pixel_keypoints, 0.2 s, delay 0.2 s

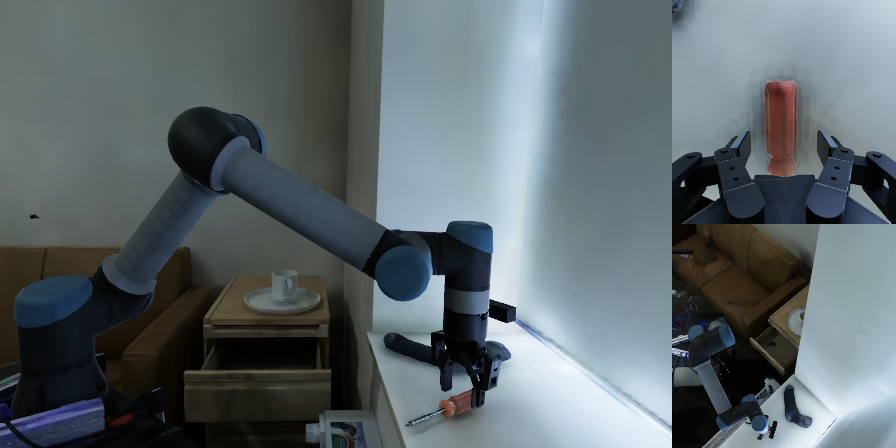R 223 299 757, -2 99 13, 54 12 -83, 59. Camera 670, 2 -99 -13

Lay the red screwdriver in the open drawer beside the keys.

R626663504615752483631766527
